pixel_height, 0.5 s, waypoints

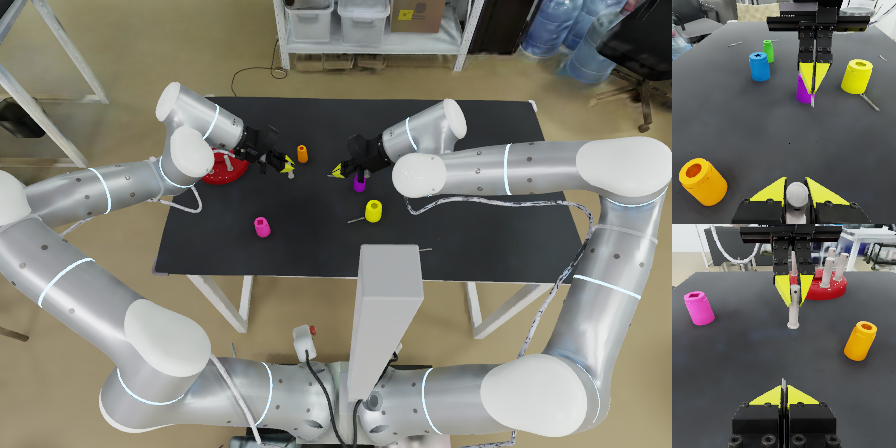R -5 894 688, -78 63 4, 5 0 100, 2. L -151 886 710, 71 71 2, 2 1 -100, 13. Camera 969, -1 87 50, 100 1 0

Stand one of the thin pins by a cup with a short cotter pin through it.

R324172073500497500498 L298174060499503500487
